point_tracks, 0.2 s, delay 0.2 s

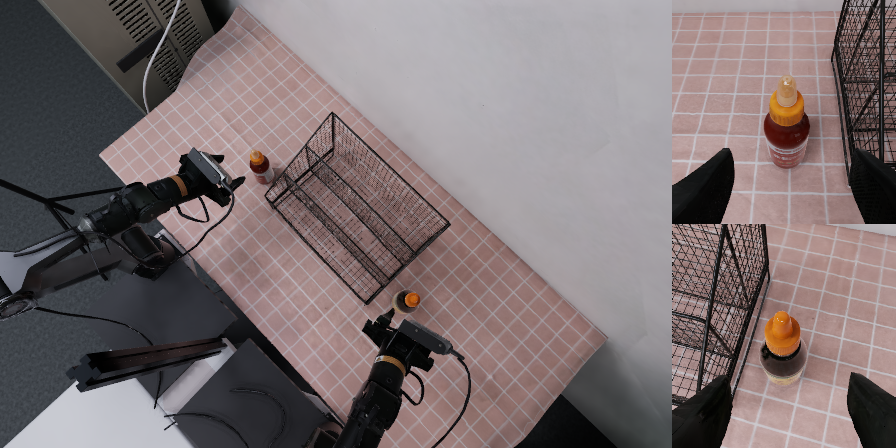R 141 202 840, 35 -36 87, 85 50 -14, 65. L -242 -121 937, 55 -37 75, 69 70 -16, 64. Camera 1066, 0 -23 -97
0: (392.0, 362.0, 0.736)
1: (387.5, 312.6, 0.845)
2: (424.2, 335.1, 0.834)
10: (185.7, 186.7, 0.848)
11: (241.5, 183.2, 0.931)
12: (217.2, 157.7, 0.944)

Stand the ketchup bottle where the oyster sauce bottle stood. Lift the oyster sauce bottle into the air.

0: (395.4, 353.9, 0.734)
1: (388.7, 307.6, 0.846)
2: (424.8, 329.7, 0.836)
10: (189.4, 181.8, 0.846)
11: (244.6, 178.7, 0.930)
12: (220.1, 154.0, 0.944)
